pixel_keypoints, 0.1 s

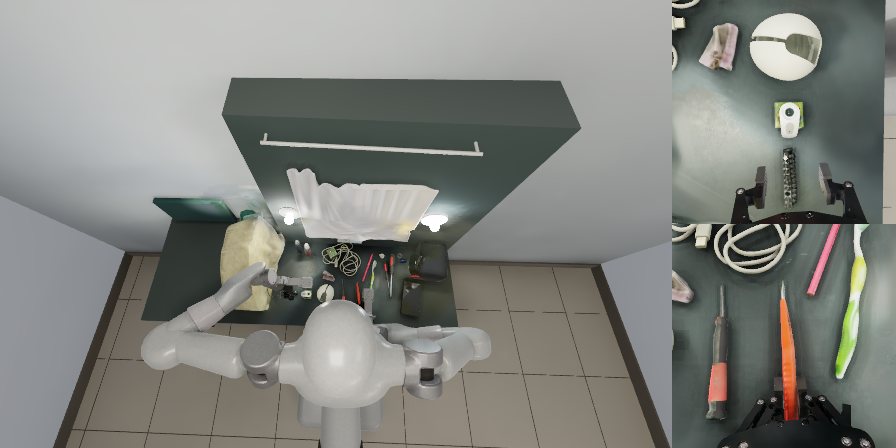R 108 365 1273, -10 -28 96, 99 1 11, 11. L -186 293 1210, 32 39 86, 0 91 -41, 49. Camera 1332, -1 -41 -91

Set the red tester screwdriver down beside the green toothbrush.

R528640498516617497530616500 L445590500458612498459585502
